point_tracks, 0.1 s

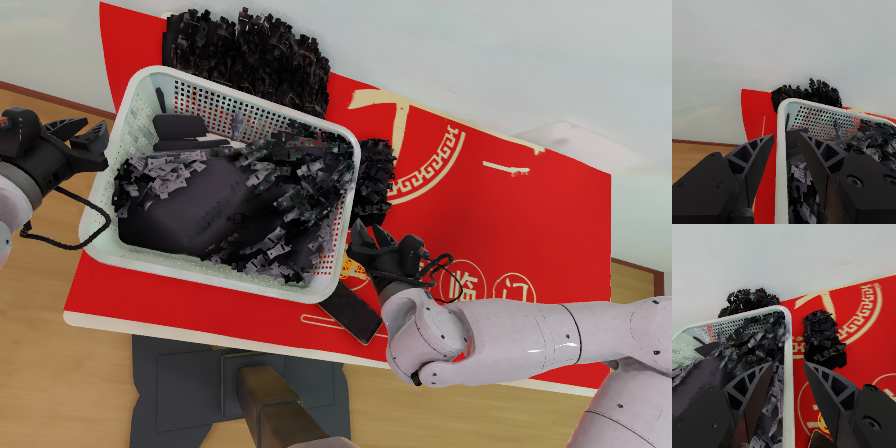R 57 13 737, -26 -65 72, 82 25 52, 39. L -381 -154 613, 13 -64 75, 98 19 -1, 40. Camera 877, 33 -17 -93
0: (389.2, 279.0, 0.651)
1: (354.1, 227.3, 0.722)
2: (378.5, 234.8, 0.753)
10: (37.8, 166.7, 0.523)
11: (110.5, 129.1, 0.613)
12: (73.2, 122.0, 0.613)

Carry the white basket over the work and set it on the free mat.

done
